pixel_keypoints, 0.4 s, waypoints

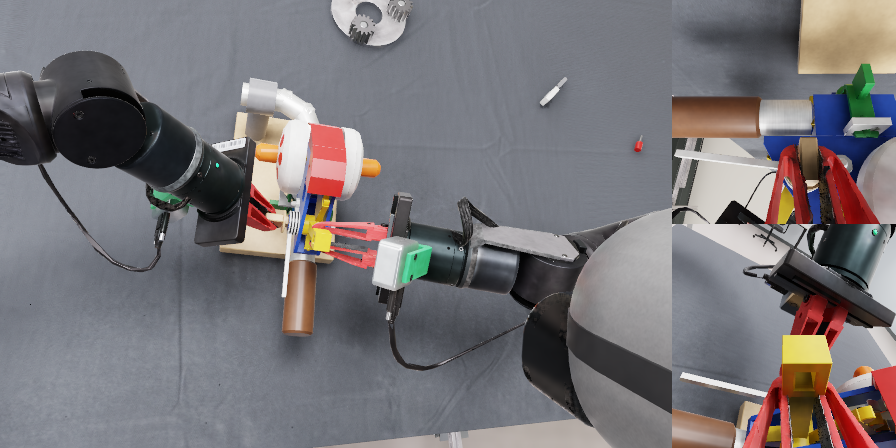R -11 13 532, -98 -18 7, 16 -97 -17, 12. L -75 -7 563, 43 33 84, 5 -94 34, 9. Camera 700, 24 -32 -92

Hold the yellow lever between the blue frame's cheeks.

R601550503488532500491504504 L368426505439480501437505506
